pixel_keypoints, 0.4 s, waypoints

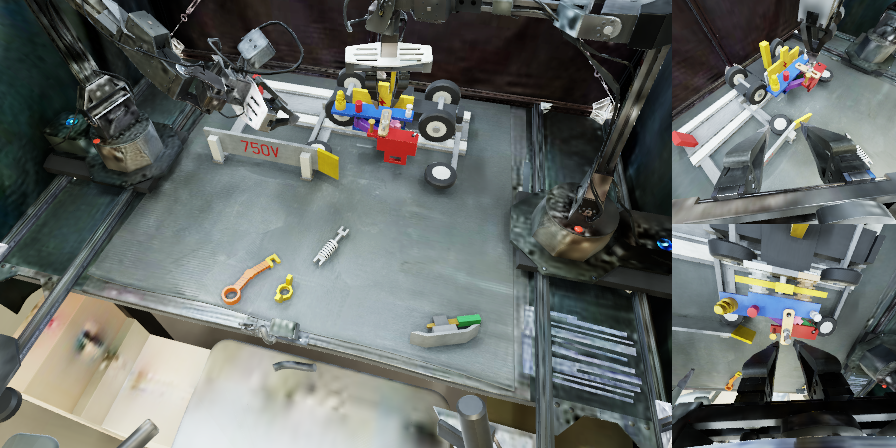R 94 -234 819, 4 54 84, 100 3 -7, 21. L -91 -219 814, 72 0 70, 51 69 -52, 45. Camera 708, -1 -59 -81

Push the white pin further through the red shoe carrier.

R553256525541335521558335521 L399313500460345502447319498
